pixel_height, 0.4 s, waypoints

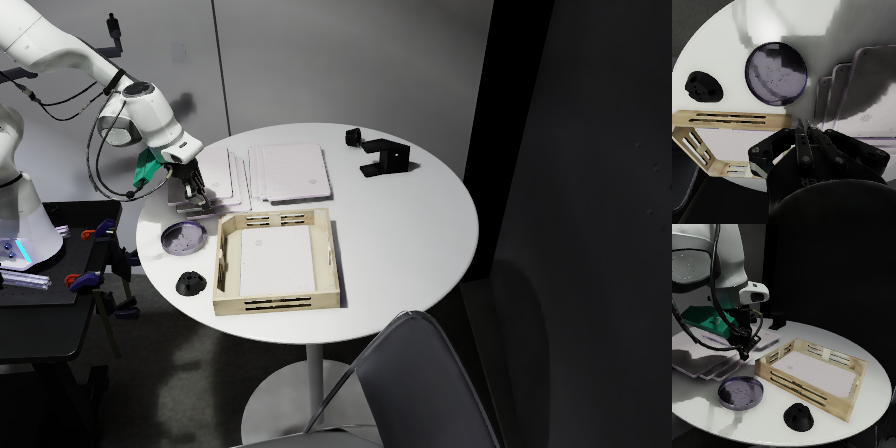R -336 930 1173, 28 96 3, -13 1 99, 7. Camera 1006, 0 65 76, 100 0 0

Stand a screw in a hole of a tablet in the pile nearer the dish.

R189211079492457524499
